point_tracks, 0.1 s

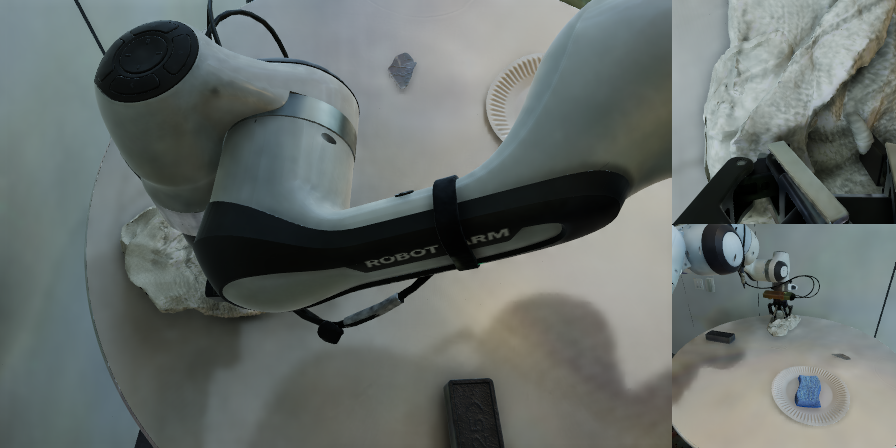R -119 51 633, 0 45 89, 1 89 -45, 54. Camera 616, 0 -45 -89
0: (218.7, 220.9, 0.526)
1: (240.6, 237.9, 0.649)
2: (236.4, 294.3, 0.616)

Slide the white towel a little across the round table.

0: (218.1, 221.6, 0.526)
1: (240.3, 238.6, 0.650)
2: (235.7, 295.0, 0.617)
